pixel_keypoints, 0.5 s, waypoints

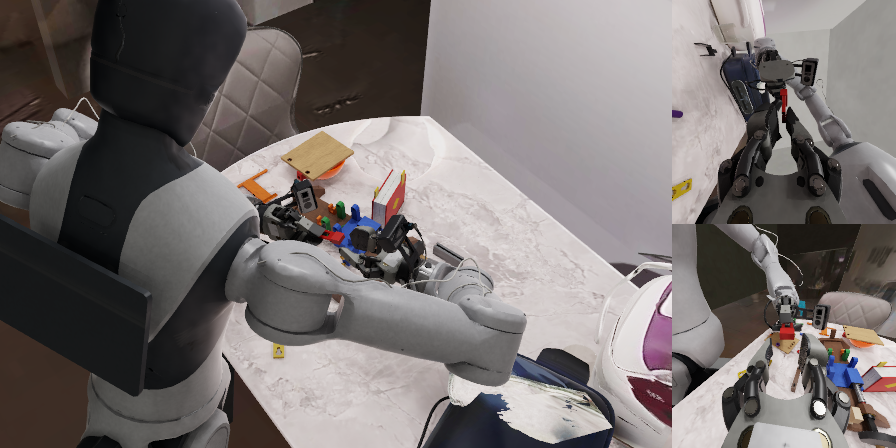R 24 37 1587, -88 -39 27, 48 -65 59, 39. L -33 19 1611, 86 22 -45, -17 -72 -68, 4. Camera 1398, 0 -69 -72

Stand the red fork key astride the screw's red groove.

R558559504494538503511504505 L432494500482510501484519499
